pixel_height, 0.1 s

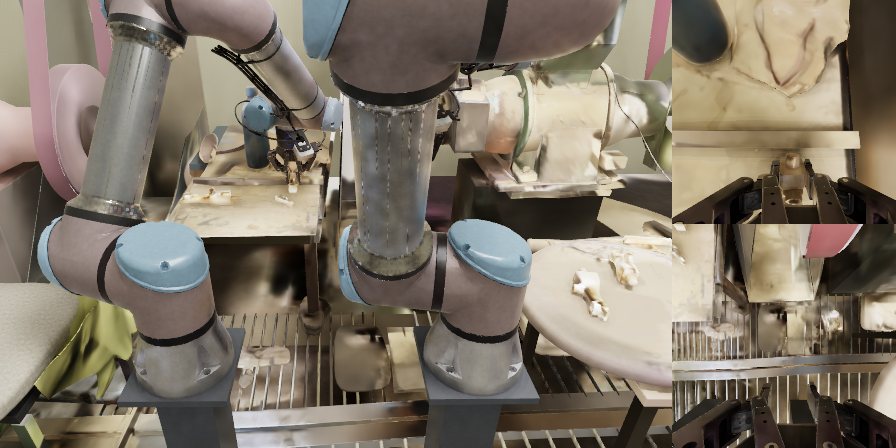R 134 371 882, 0 100 0, 100 0 1, 43. L -125 531 1248, 0 98 21, 100 0 0, 28. Camera 565, 0 48 88, 100 1 0

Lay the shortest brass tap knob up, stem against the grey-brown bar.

R404175194500500500501 L294179031500500500472
